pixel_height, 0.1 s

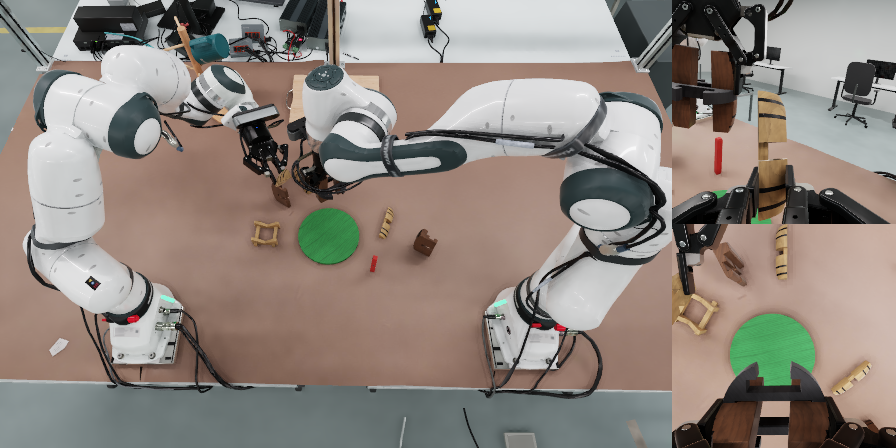R -24 856 541, 0 100 0, 87 0 50, 83. L -167 899 586, 46 18 -87, -86 -16 -48, 24. Camera 1123, -1 90 44, 100 1 0

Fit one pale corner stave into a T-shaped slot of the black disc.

R330184267500500500460 L293169234480498477476
